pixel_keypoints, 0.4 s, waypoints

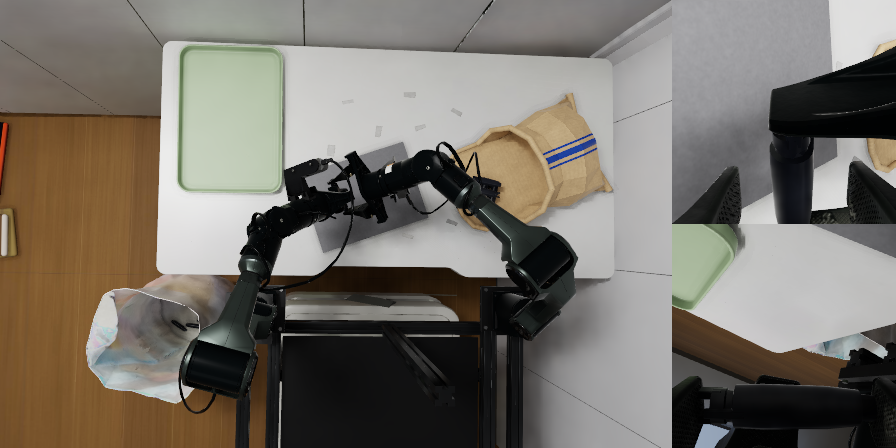R 12 -63 954, -76 20 62, 45 85 28, 71. L 2 -61 946, 52 -30 80, 78 -20 -59, 43. Camera 1116, 6 -4 -100

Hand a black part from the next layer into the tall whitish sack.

R550437496499443501509472489 L469481503514453500489464504
